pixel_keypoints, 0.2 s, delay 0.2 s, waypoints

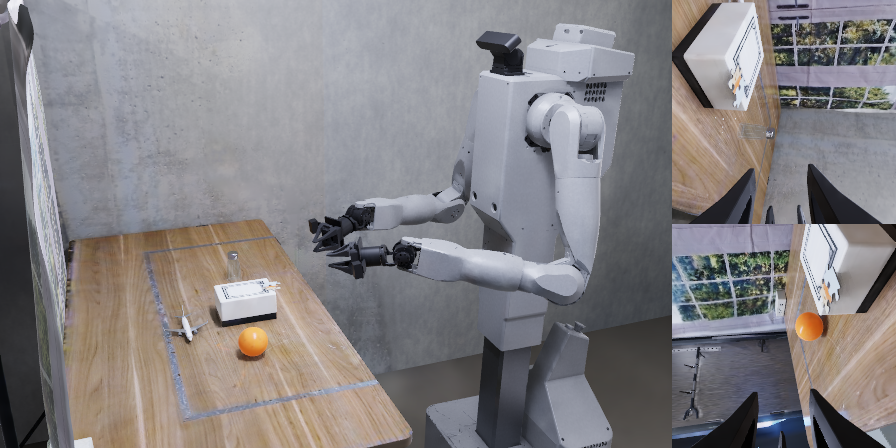R -59 65 1980, -63 43 -65, 11 87 47, 32. L -13 103 1858, -97 9 20, -16 -93 -32, 32. Base. Camera 914, 0 -94 -34

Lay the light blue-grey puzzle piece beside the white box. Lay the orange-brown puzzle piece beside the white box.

R505506500480523501482540499 L537548500494543501497564499 B511500500
